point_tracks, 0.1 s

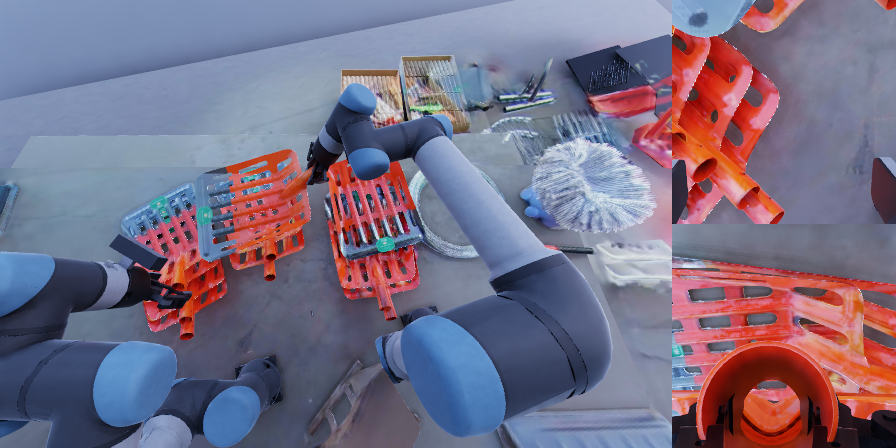R -81 -151 696, -46 39 80, 25 92 -30, 26. L -386 147 520, -1 28 96, 89 44 -12, 85. Camera 897, 0 -30 -95
0: (326.3, 151.3, 0.601)
1: (308.6, 169.9, 0.703)
2: (311.8, 182.5, 0.689)
10: (125.9, 286.1, 0.405)
11: (190.0, 297.5, 0.514)
12: (154.3, 276.2, 0.527)

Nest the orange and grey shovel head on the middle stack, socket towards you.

0: (319.5, 156.7, 0.590)
1: (303.1, 175.8, 0.691)
2: (303.6, 181.5, 0.685)
10: (125.8, 286.1, 0.405)
11: (189.9, 297.4, 0.514)
12: (154.2, 276.2, 0.526)
